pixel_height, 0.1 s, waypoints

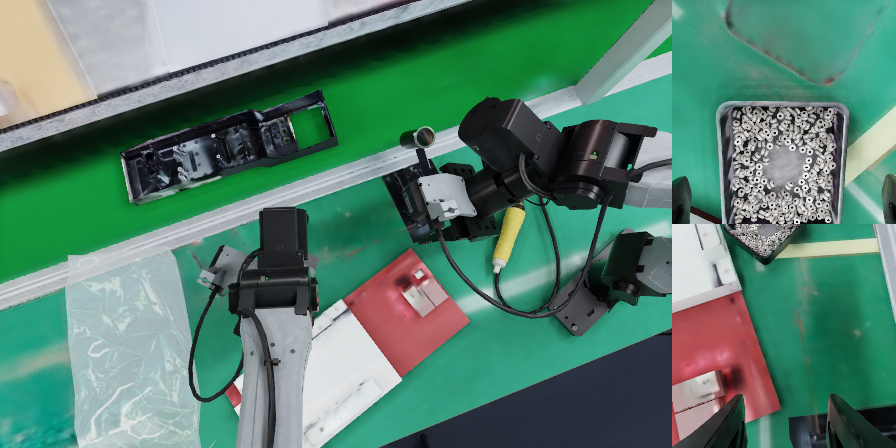R 122 627 159, -63 75 -21, -30 2 95, 41. L -95 704 71, -22 97 10, 39 -1 92, 94. Camera 760, 0 97 25, 100 0 0

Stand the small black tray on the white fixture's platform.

R423226132499500499501 L275297035498500500500
